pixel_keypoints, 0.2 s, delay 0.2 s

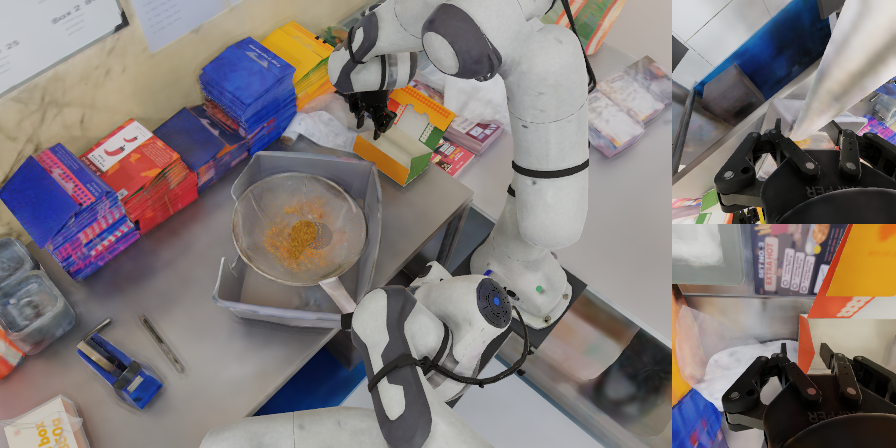R 84 -242 1391, -5 58 81, 74 57 -36, 53. L 47 181 1001, -47 23 85, -88 -2 -48, 67. Camera 1098, 0 -53 -85

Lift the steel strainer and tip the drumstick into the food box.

R537311507521353508544376506 L559644507502654504544649507
